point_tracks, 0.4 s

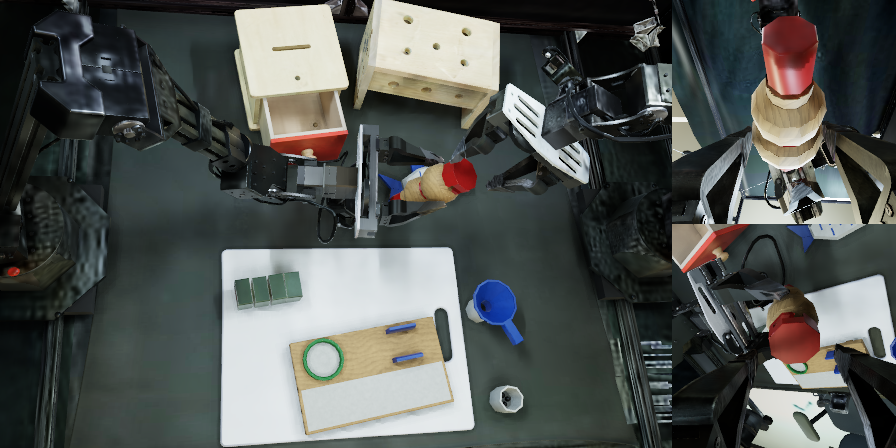R 175 -68 738, -58 25 77, 76 50 41, 60. L 135 -54 784, 100 5 6, 3 -95 32, 52. Camera 863, 17 -32 -93
0: (560.6, 134.5, 0.645)
1: (454.7, 151.7, 0.721)
2: (496.9, 186.2, 0.754)
10: (347.8, 178.6, 0.777)
11: (437.1, 158.7, 0.795)
12: (438.7, 208.8, 0.773)

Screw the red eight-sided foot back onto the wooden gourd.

0: (564.7, 133.0, 0.641)
1: (457.4, 150.1, 0.717)
2: (499.2, 185.0, 0.751)
10: (347.8, 178.6, 0.777)
11: (437.2, 162.9, 0.793)
12: (438.5, 204.4, 0.775)
